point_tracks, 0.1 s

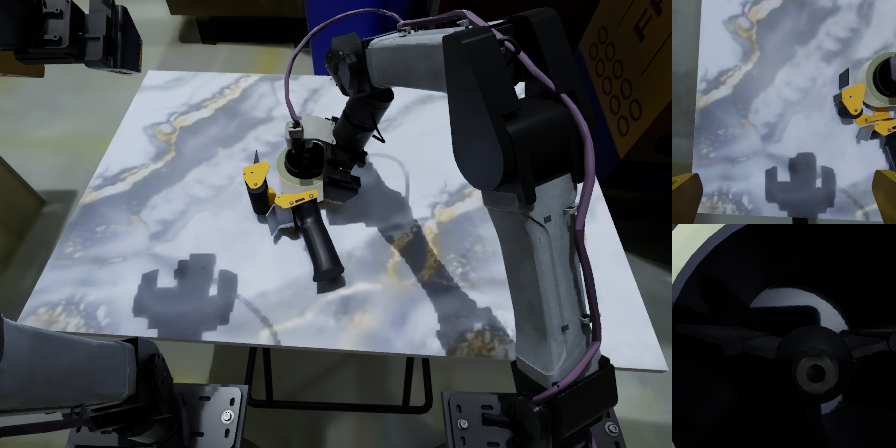R -12 -89 711, -37 54 75, -3 -82 58, 94. L -262 -162 409, 2 11 99, 100 -2 -2, 89. Camera 565, -1 -56 -83
0: (357.1, 124.1, 0.621)
1: (329.8, 198.8, 0.678)
2: (328.4, 150.8, 0.744)
10: (-30.3, -17.9, 0.290)
11: (132.3, 63.9, 0.408)
12: (26.4, 66.4, 0.410)

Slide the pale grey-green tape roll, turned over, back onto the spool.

0: (355.8, 124.2, 0.619)
1: (327.7, 198.1, 0.679)
2: (329.7, 149.8, 0.744)
10: (-30.3, -17.7, 0.290)
11: (132.8, 63.9, 0.408)
12: (25.9, 66.4, 0.410)
